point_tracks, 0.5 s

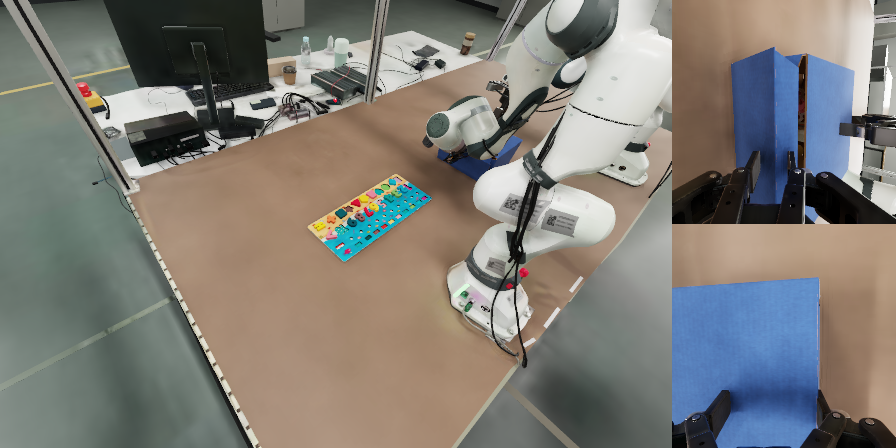R 640 -378 1252, -24 75 62, 71 -30 64, 80. L 485 -278 1153, 56 0 83, 48 -81 -33, 30. Camera 752, 8 -66 -75
0: (508.6, 103.2, 1.178)
1: (486.6, 133.5, 1.220)
2: (495.9, 130.9, 1.284)
10: (456.4, 143.9, 1.054)
11: (468.0, 144.9, 1.145)
12: (459.8, 156.5, 1.161)

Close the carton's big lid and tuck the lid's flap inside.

0: (508.1, 104.5, 1.181)
1: (486.3, 134.8, 1.223)
2: (495.7, 132.1, 1.287)
10: (456.1, 146.4, 1.060)
11: (467.4, 147.7, 1.152)
12: (459.4, 159.0, 1.167)
